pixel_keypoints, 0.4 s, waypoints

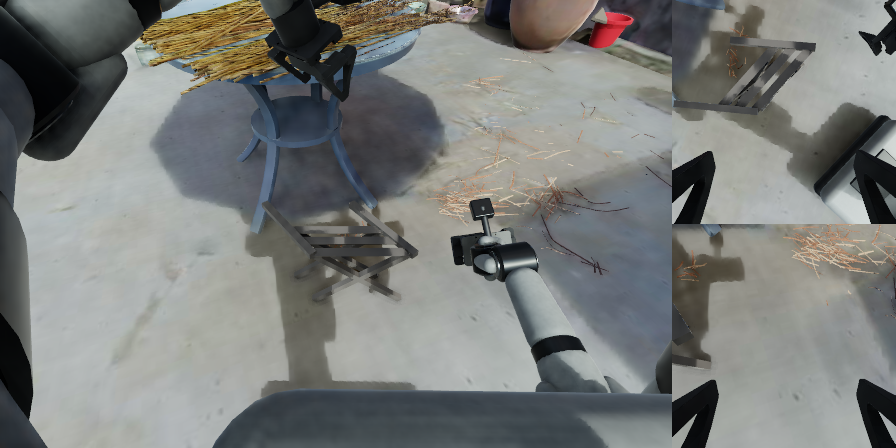R 343 47 812, 14 -7 99, 98 -17 -15, 89. L -20 -225 533, 31 42 85, 68 53 -51, 89. Base. Camera 335, 0 -69 -73

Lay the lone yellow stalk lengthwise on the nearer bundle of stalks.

L456185499511309498467277499 B520500500
